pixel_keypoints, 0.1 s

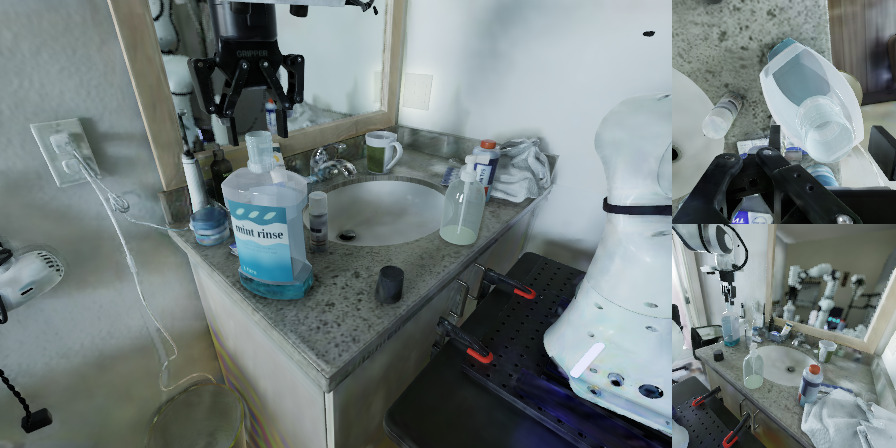R -105 -120 447, 1 87 50, -83 29 -48, 67. Camera 379, -1 -87 -50

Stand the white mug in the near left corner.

R415160474455316476398328478
